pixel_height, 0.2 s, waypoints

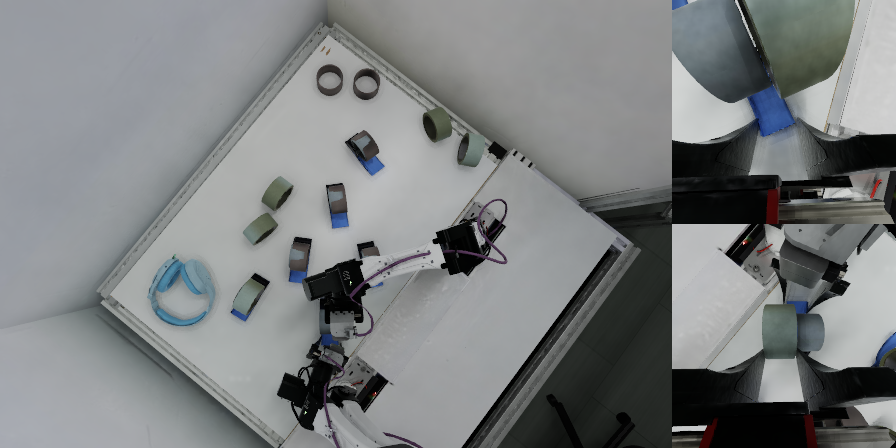R 29 1069 -175, 3 64 -77, -100 0 -3, 48. L -9 1161 -279, 29 57 77, 94 1 -35, 59. Camera 1184, 1 100 7, 100 -1 0

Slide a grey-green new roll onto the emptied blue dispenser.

R341312115500500499482 L330342022499500500471
